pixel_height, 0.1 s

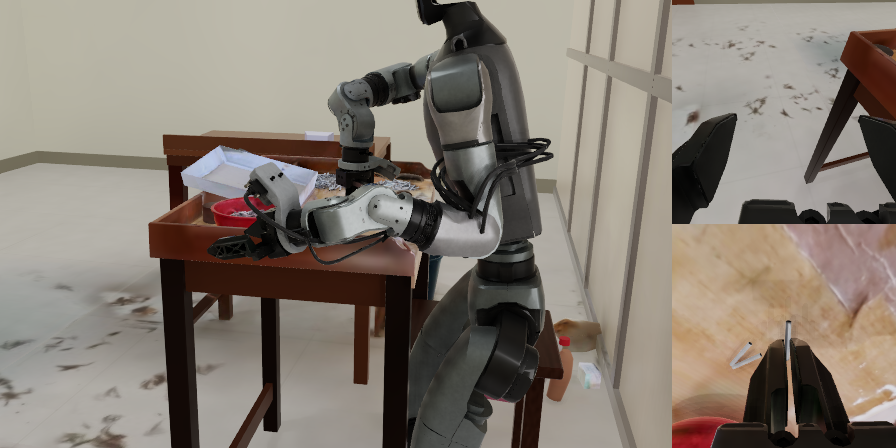R 37 335 1238, 0 100 3, 53 3 -85, 2. L -138 283 917, -84 30 46, 47 -4 88, 82. Camera 367, 0 27 96, 100 -1 0

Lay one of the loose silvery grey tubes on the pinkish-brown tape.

R374212040497532499498 L234240084
